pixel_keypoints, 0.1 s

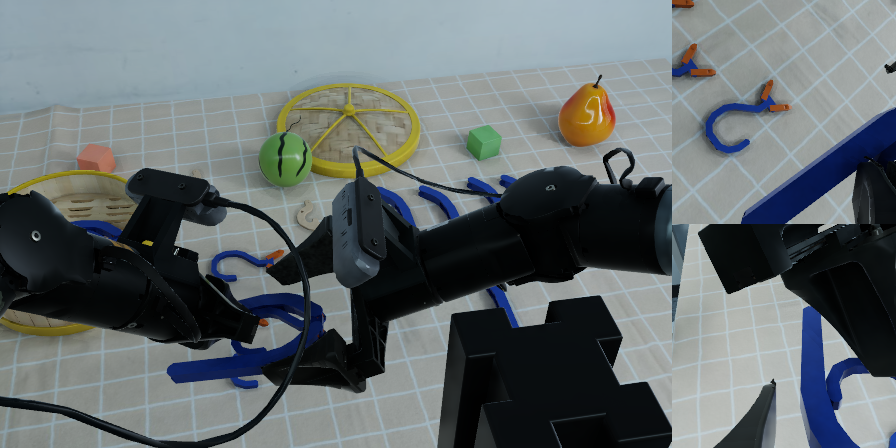R -42 77 557, -88 35 31, -2 -69 72, 96. L -85 78 569, 48 29 83, 82 18 -54, 5. Camera 647, 0 -71 -71

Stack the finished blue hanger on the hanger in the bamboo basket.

R629547487492682522492574470 L290593505404643507386633502
